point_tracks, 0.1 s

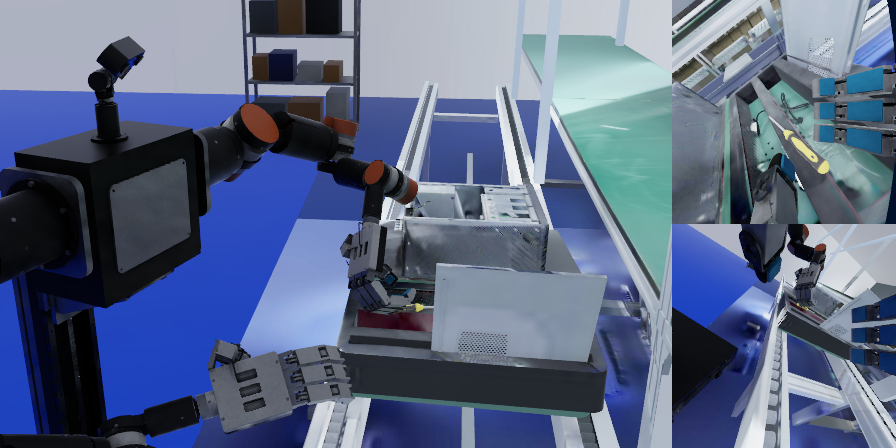R -107 266 1345, 2 31 95, -96 -26 11, 123, tips -101 -39 148, -152 -185 136, -123 -203 134, -94 -219 132. L 144 158 1829, 84 39 38, 7 61 -79, 42, tips -102 63 137, -102 119 137, -75 135 135, -45 144 128. Base. Head 26 43. Camera 935, 0 -94 -34
0: (268.6, 364.0, 1.231)
1: (314.2, 384.3, 1.338)
2: (237.8, 362.1, 1.353)
3: (-0.101, -0.039, 0.148)
4: (-0.152, -0.185, 0.136)
5: (-0.123, -0.203, 0.134)
6: (-0.094, -0.219, 0.132)
10: (354.6, 271.0, 1.784)
11: (397.3, 298.1, 1.805)
12: (393.8, 280.5, 1.854)
13: (-0.102, 0.063, 0.137)
14: (-0.102, 0.119, 0.137)
15: (-0.075, 0.135, 0.135)
16: (-0.045, 0.144, 0.128)
base: (0.000, 0.000, 0.000)
head: (0.450, 0.750)

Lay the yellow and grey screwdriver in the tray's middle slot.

0: (268.7, 364.1, 1.231)
1: (314.8, 384.5, 1.338)
2: (237.2, 362.0, 1.353)
3: (-0.101, -0.040, 0.148)
4: (-0.152, -0.185, 0.137)
6: (-0.093, -0.219, 0.133)
10: (354.6, 271.6, 1.784)
11: (397.3, 298.7, 1.805)
12: (393.8, 281.0, 1.855)
13: (-0.101, 0.063, 0.137)
14: (-0.101, 0.119, 0.137)
15: (-0.074, 0.134, 0.135)
head: (0.448, 0.747)
